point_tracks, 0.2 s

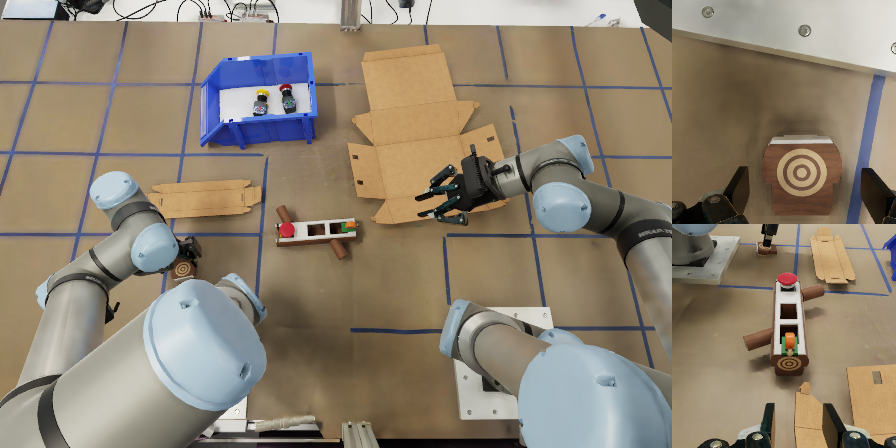R 194 -40 842, -77 27 58, -9 -95 31, 36. L -388 106 929, 4 55 84, -98 19 -8, 78. Camera 959, 1 -31 -95
0: (475.0, 189.0, 0.772)
1: (424.4, 217.8, 0.833)
2: (420.4, 194.6, 0.851)
10: (158.2, 242.2, 0.828)
11: (159.3, 270.8, 0.925)
12: (199.3, 262.7, 0.932)

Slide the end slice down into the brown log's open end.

0: (475.1, 189.0, 0.772)
1: (424.4, 217.6, 0.833)
2: (420.4, 194.7, 0.851)
10: (161.9, 244.2, 0.846)
11: (162.6, 272.1, 0.942)
12: (202.0, 263.9, 0.950)
